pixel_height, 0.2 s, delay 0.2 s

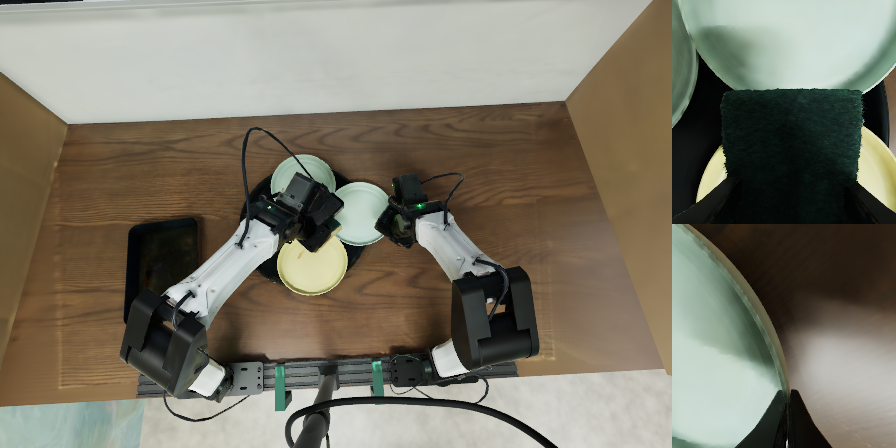R 132 821 270, -19 96 20, 80 27 -53, 3. L -43 757 246, 34 92 19, 71 -12 -70, 42. Camera 872, -1 94 33, 100 1 0

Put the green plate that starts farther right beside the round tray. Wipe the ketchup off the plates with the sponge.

R388230051500500500497 L295254110489461510458
